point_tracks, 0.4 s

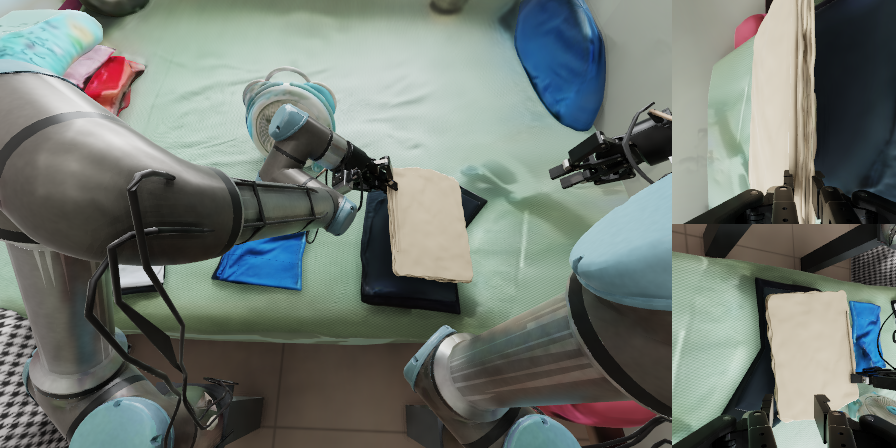R 438 -91 608, -56 33 76, -82 -34 -46, 40. L 134 -92 780, 76 34 55, -64 32 69, 18. Camera 799, 0 -47 -88
0: (642.8, 144.9, 0.517)
1: (569.5, 183.4, 0.622)
2: (554.4, 170.8, 0.595)
10: (354.6, 165.4, 0.714)
11: (384.1, 190.0, 0.793)
12: (395.8, 183.8, 0.767)

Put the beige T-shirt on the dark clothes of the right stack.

0: (642.9, 144.7, 0.517)
1: (569.6, 183.3, 0.622)
2: (554.5, 170.6, 0.595)
10: (353.2, 182.1, 0.769)
11: (385.3, 201.6, 0.837)
12: (390.8, 198.6, 0.823)
